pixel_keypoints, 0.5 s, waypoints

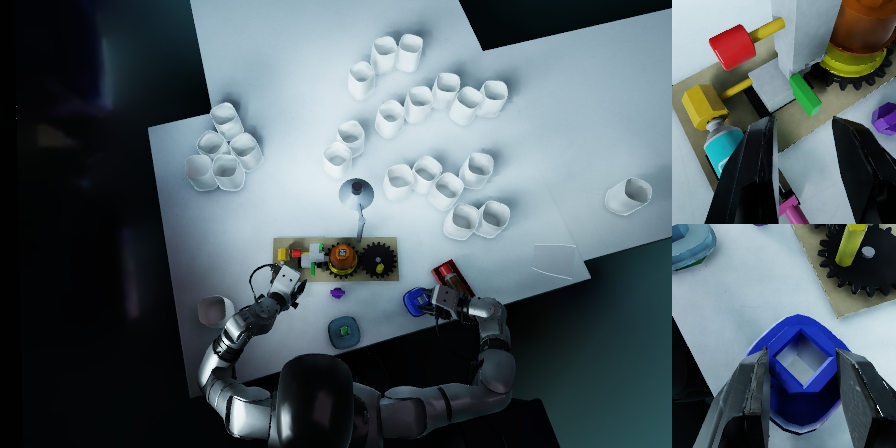R 222 194 1067, -74 -3 68, 32 -90 30, 34. L -95 139 1069, 41 -41 81, 84 51 -18, 30. Camera 1150, 0 -33 -94

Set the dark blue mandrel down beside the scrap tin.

R632629522588622528590611518 L438620500470588500456574499
